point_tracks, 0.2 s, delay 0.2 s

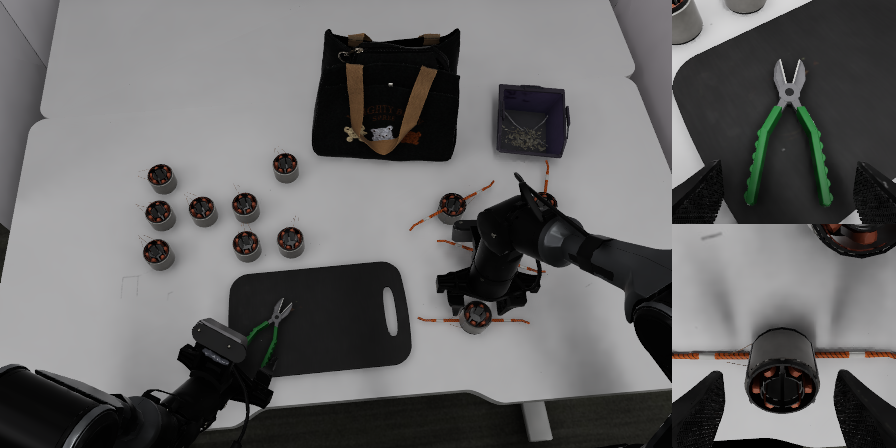R 219 127 879, 1 59 81, 100 1 -2, 63. L -131 195 860, 34 -23 91, 88 43 -22, 72. Camera 897, -1 -44 -90
0: (494.6, 264.7, 0.782)
1: (450.9, 305.6, 0.880)
2: (504.8, 306.3, 0.878)
10: (205.8, 392.4, 0.751)
11: (275.6, 367.5, 0.850)
12: (224.0, 338.4, 0.870)

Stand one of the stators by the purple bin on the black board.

0: (493.0, 273.3, 0.794)
1: (450.1, 313.6, 0.891)
2: (503.5, 314.6, 0.889)
10: (205.8, 392.4, 0.751)
11: (275.6, 367.6, 0.850)
12: (224.3, 338.5, 0.870)
